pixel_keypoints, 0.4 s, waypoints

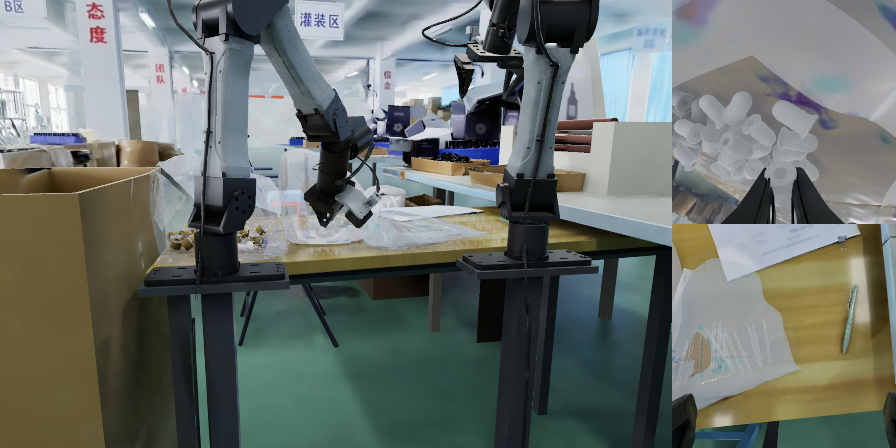R 317 -283 992, -8 78 63, 98 -4 17, 98. L -21 -9 1002, -11 72 69, -52 55 -65, 12. Camera 220, 0 -98 -19

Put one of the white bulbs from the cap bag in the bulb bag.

R664216500620303499673303500 L493435502484506502490496498
